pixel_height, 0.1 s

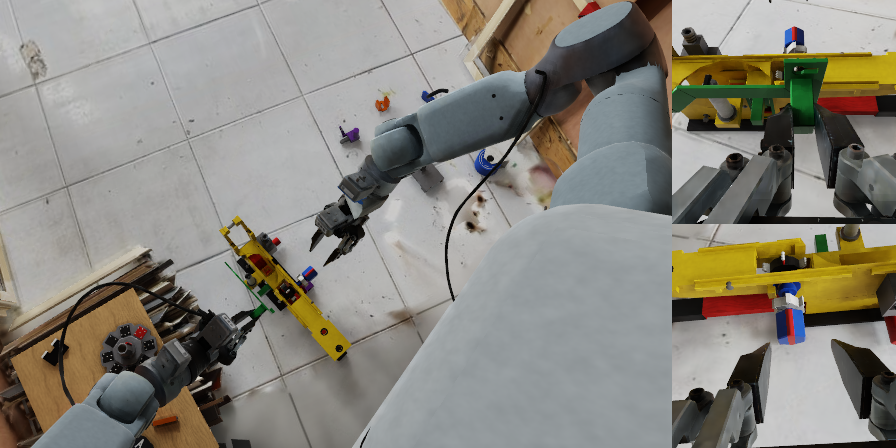R -33 1073 294, -48 76 -44, -66 2 75, 42. L -154 1039 168, 56 62 56, 69 3 -72, 13. Camera 1181, 0 95 32, 100 0 0

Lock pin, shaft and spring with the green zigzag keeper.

R317266088504497502501 L255322080496501500487
